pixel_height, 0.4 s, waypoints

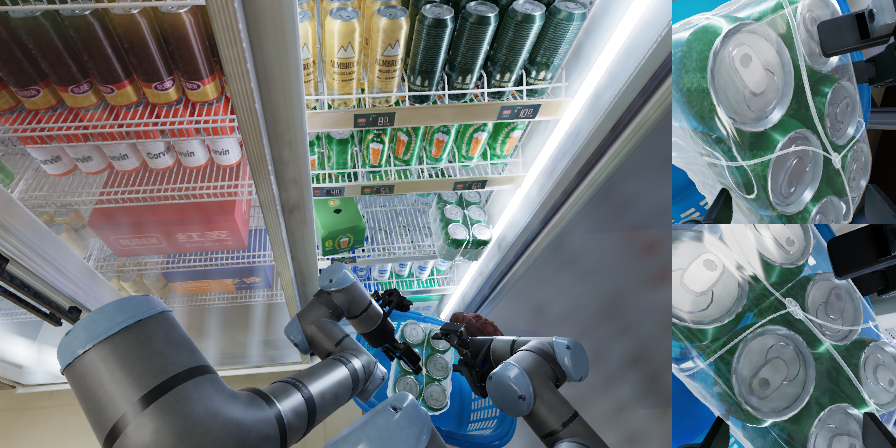R 268 900 271, -50 82 29, -48 -54 69, 88. L 173 892 237, 57 72 -40, 49 -69 -53, 88. Camera 890, 0 80 60, 100 0 0

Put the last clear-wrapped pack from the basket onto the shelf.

R441346014500501501499 L408360028499495498500
